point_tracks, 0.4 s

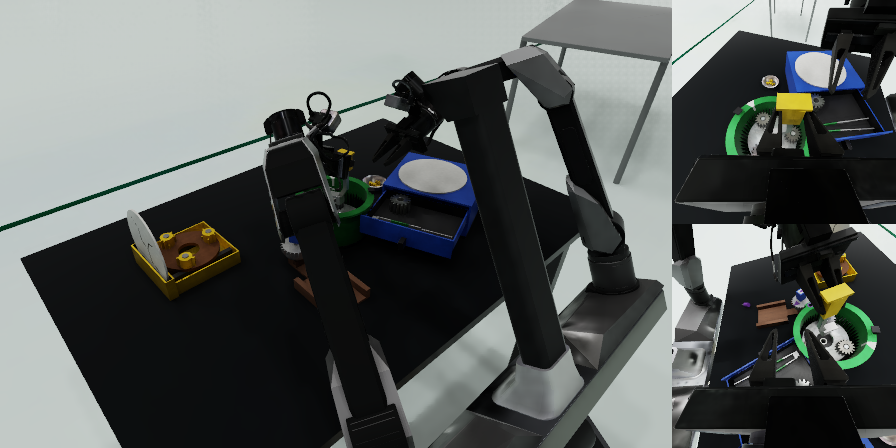R 99 -140 1007, -71 67 -21, -56 -36 74, 32. L 19 -137 1029, 55 -13 82, 81 30 -50, 24. Camera 694, 0 -81 -59
0: (420.1, 124.1, 1.033)
1: (390.1, 162.1, 0.988)
2: (374.8, 155.9, 1.026)
10: (312.3, 162.4, 0.931)
11: (353.2, 163.7, 1.018)
12: (336.7, 159.0, 1.040)

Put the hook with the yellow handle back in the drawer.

0: (414.4, 125.3, 1.052)
1: (388.7, 158.3, 0.989)
2: (370.5, 151.0, 1.020)
10: (309.9, 158.7, 0.884)
11: (351.4, 150.6, 0.968)
12: (343.8, 147.8, 0.978)
